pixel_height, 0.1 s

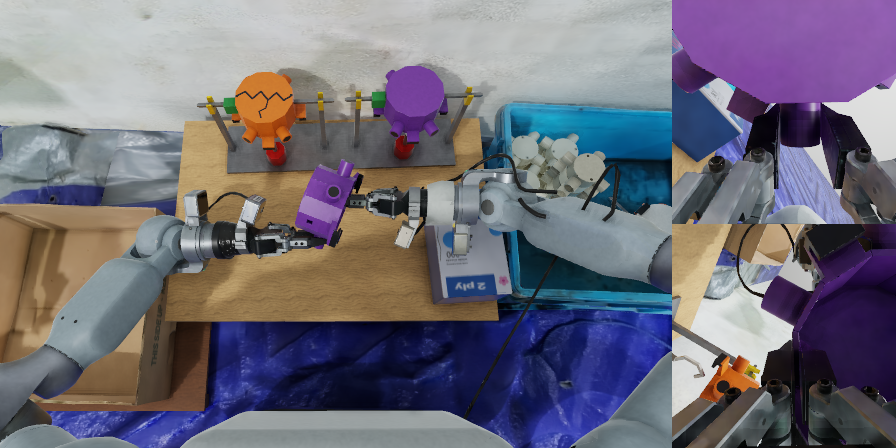R -11 801 281, -99 11 7, -13 -84 -52, 4. L -35 788 206, 99 -13 -3, -12 -84 -53, 23. Camera 1184, -2 96 28, 100 2 0

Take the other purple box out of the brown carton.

R337200384500500500496 L323239396500500500515
